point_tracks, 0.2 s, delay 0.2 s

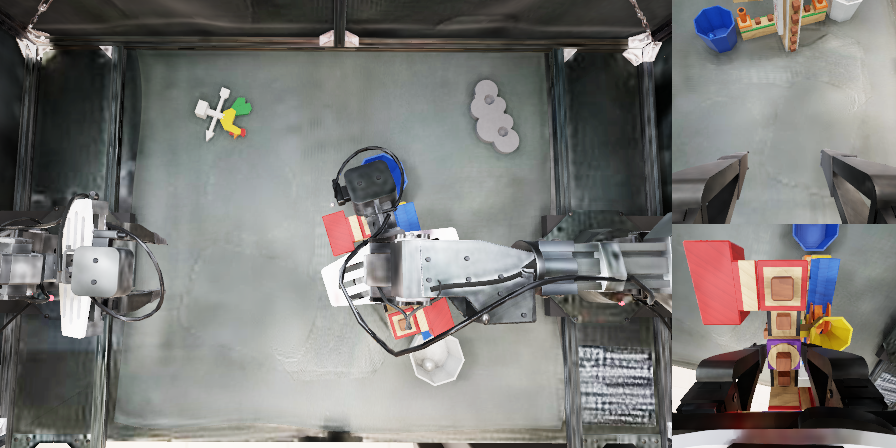R 64 62 581, 0 9 100, 96 -28 2, 31. L -231 55 589, 57 8 82, -1 100 -10, 55. Camera 864, 1 -10 -100
0: (398.8, 273.9, 0.462)
1: (367.2, 278.2, 0.581)
2: (405.4, 266.9, 0.582)
10: (58.8, 265.5, 0.491)
11: (156.5, 295.5, 0.585)
12: (159.1, 237.4, 0.592)

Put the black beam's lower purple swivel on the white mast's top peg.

0: (401.8, 277.9, 0.458)
1: (373.6, 280.3, 0.577)
2: (402.1, 271.5, 0.578)
10: (58.5, 265.8, 0.491)
11: (156.4, 295.9, 0.585)
12: (158.9, 237.1, 0.592)
